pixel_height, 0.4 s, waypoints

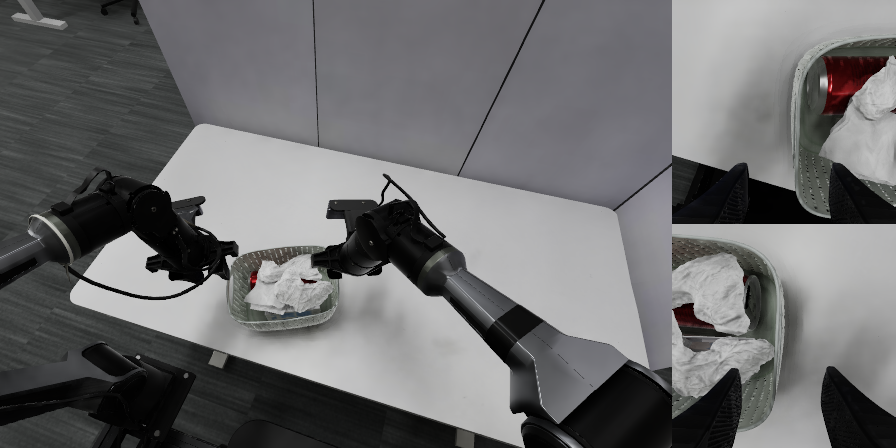R 17 551 261, -21 95 21, 97 18 16, 41. L -221 549 246, 13 99 0, 98 -13 14, 41. Camera 703, 0 84 54, 100 0 0

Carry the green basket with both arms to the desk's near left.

R347267149500505503499 L216273154501501500499
